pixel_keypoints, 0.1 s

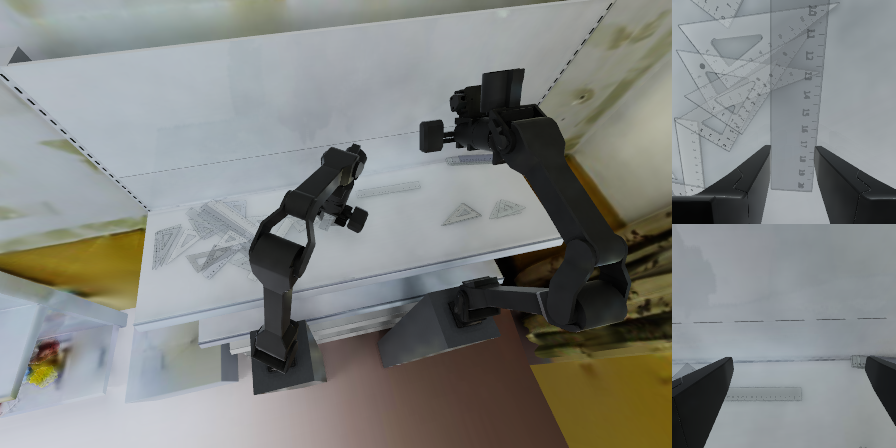R 257 -217 663, -15 -36 92, 98 -16 9, 86. L -26 -10 798, -20 44 87, 91 42 -1, 25. Camera 754, 0 -48 -87

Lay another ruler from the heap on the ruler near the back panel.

R641366500 L517447523511482524502469528
